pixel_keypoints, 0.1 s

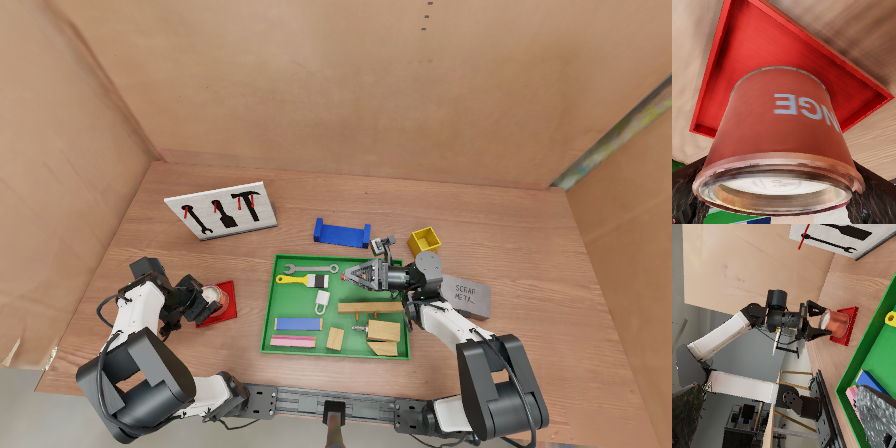R 30 125 693, -100 -5 2, 1 25 97, 96. L -363 213 818, 22 24 95, -71 -62 32, 78. Camera 881, 1 -48 -87

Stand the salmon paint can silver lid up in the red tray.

R561580500513573494512578505 L345611502369599495382623507
